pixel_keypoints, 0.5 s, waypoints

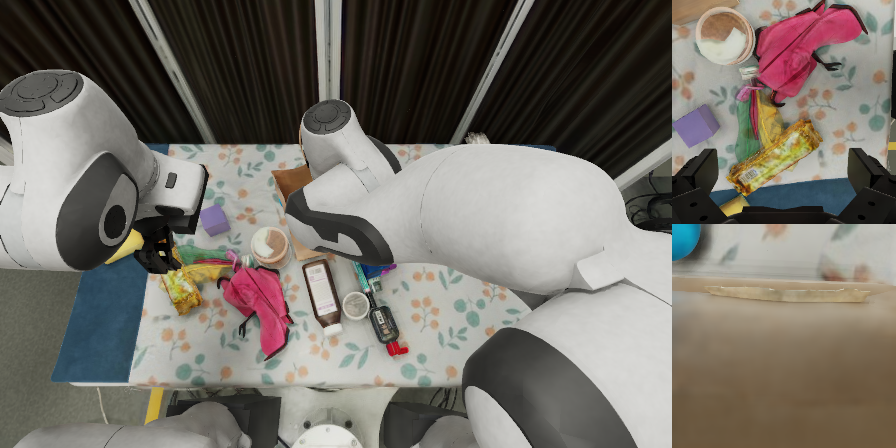R 17 -25 840, 9 38 92, 95 -31 4, 85. L -253 24 630, 1 42 91, -7 90 -42, 85. Camera 878, -1 -39 -92

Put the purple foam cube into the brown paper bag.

R491355235468432271524407277 L340417790368494759357431737
